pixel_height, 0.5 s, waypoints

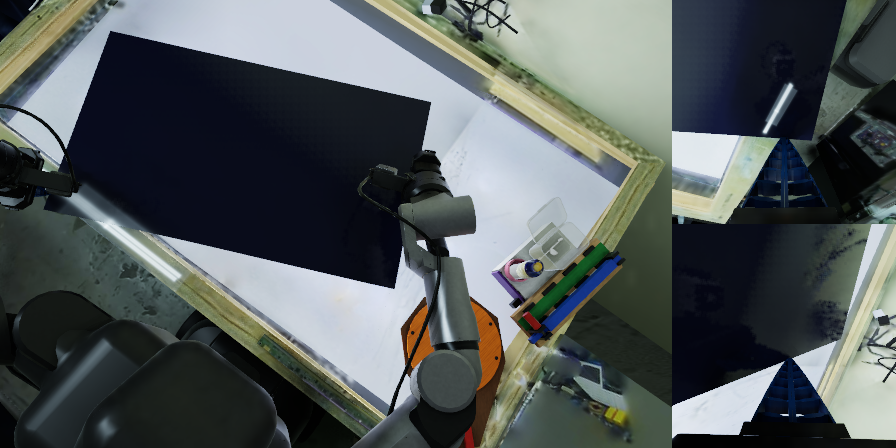R 225 912 323, 10 79 61, 11 -61 78, 0. L -595 913 257, -2 100 0, -12 0 -99, 0. Camera 927, 4 98 20, 100 -4 0

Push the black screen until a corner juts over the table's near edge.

R415164011502497501500 L047195012499501499500
